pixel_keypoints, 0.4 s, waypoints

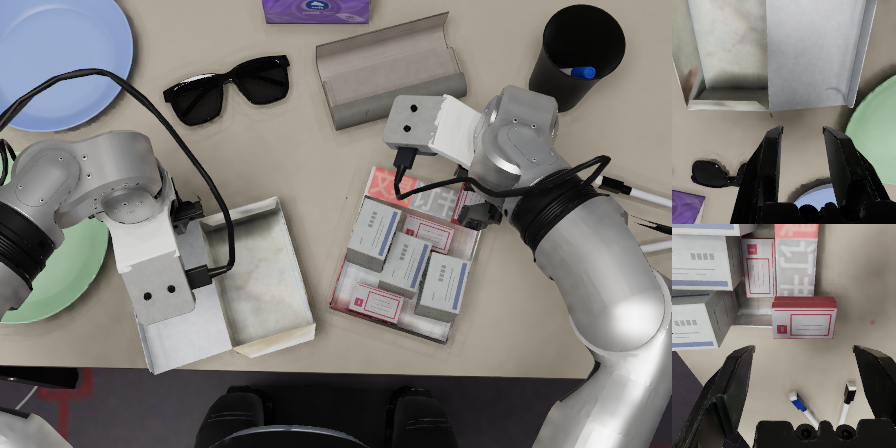R 141 -35 836, 1 24 97, 30 -93 22, 67. L -163 6 800, 0 25 97, -95 29 -7, 27. Camera 905, 0 -24 -97

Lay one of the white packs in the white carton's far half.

R629541478601649479622513482 L297456500304519500348499500
